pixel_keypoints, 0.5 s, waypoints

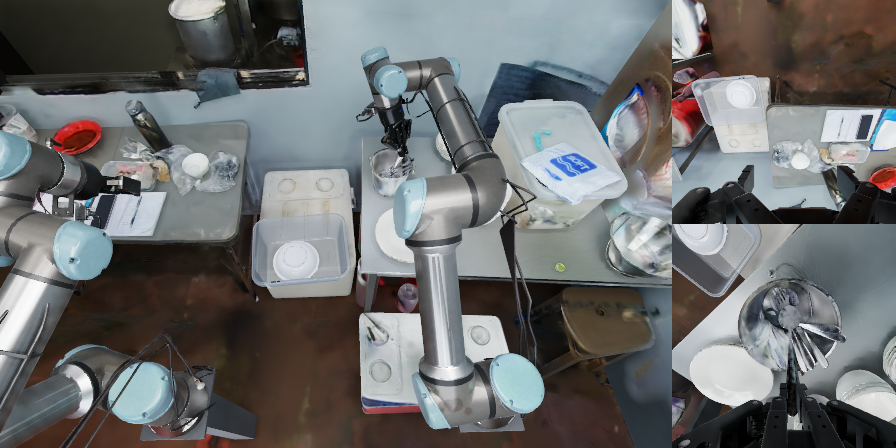R 217 -233 1169, 37 74 57, 66 -64 40, 13. L -487 -72 810, -2 8 100, -100 1 -2, 88. Camera 1054, -2 -55 -84

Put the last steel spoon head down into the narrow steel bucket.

R556361531562410539564405534
